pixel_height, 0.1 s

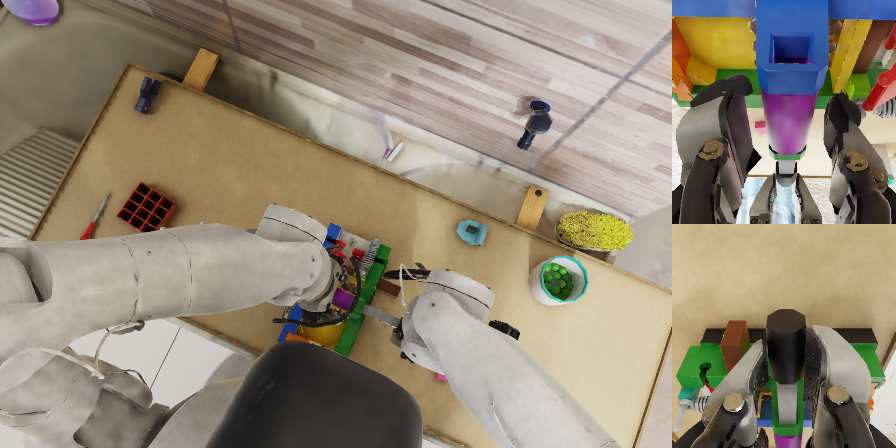R 118 925 35, 0 100 0, -39 0 -92, 21. L -2 931 86, 24 97 -10, 37 0 93, 41. Camera 1060, 0 98 21, 100 0 0

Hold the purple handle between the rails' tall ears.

R415330135500500500498 L332294145500500500501
